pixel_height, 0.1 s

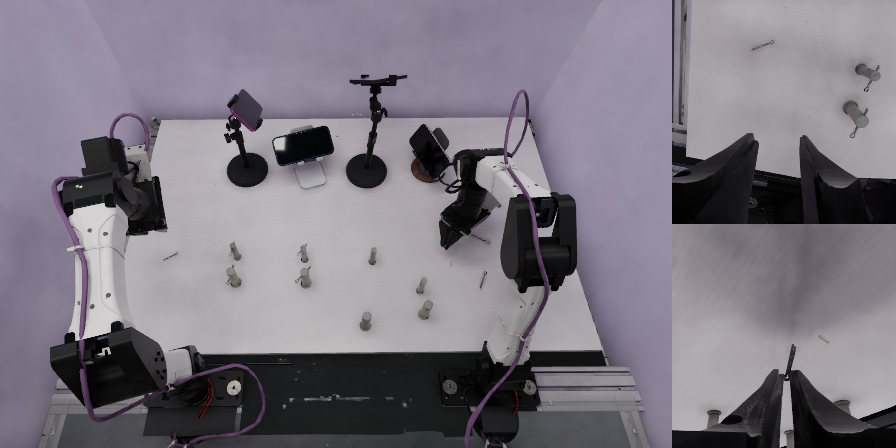R 268 914 509, 2 100 -8, 63 -8 -77, 5. L -360 738 447, -11 87 49, 98 0 21, 30. Camera 960, 0 85 52, 100 0 0

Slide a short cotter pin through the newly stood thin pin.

R442239069510467502495 L154226222500500500501
